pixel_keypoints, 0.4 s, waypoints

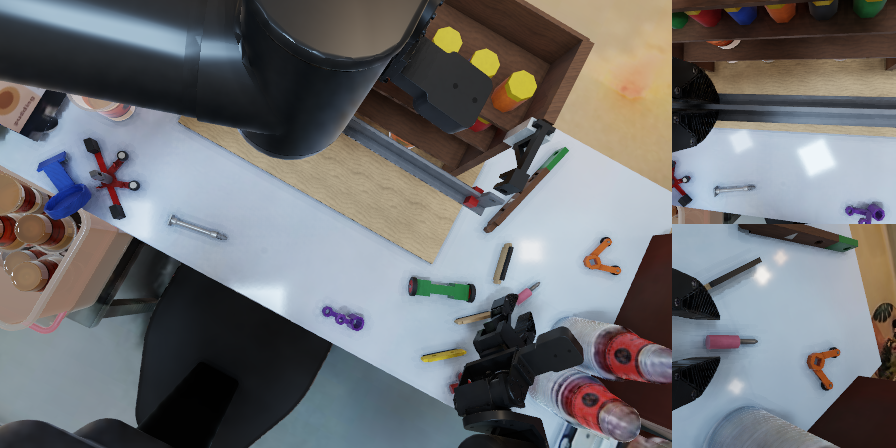R 339 159 813, 50 -36 79, 60 80 -2, 33. L -24 -149 519, -18 5 98, -48 87 -13, 4. Camera 840, 9 -9 -99

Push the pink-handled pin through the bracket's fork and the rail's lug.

R667682500671607500690646500 L500245504476319503485299502
